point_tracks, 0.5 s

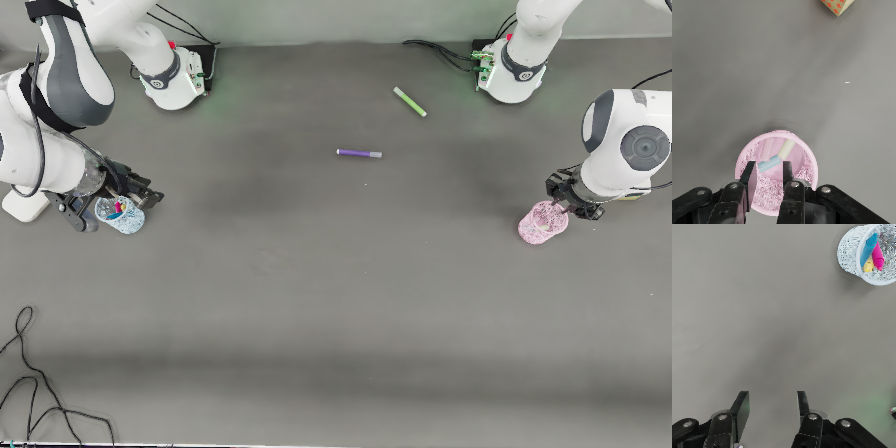R -402 -76 877, 20 8 98, -73 -66 20, 41. L 538 -43 961, 16 21 96, 70 66 -26, 23. Camera 1057, -4 -34 -94
0: (110.2, 179.1, 0.760)
1: (160.4, 198.3, 0.871)
2: (142.6, 180.5, 0.883)
10: (582.6, 191.5, 0.846)
11: (568.8, 211.9, 0.956)
12: (553.4, 200.2, 0.967)

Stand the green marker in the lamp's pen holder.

0: (113.6, 183.3, 0.771)
1: (159.8, 199.3, 0.886)
2: (141.0, 180.9, 0.893)
10: (583.0, 192.1, 0.845)
11: (568.9, 212.5, 0.956)
12: (553.5, 200.8, 0.967)
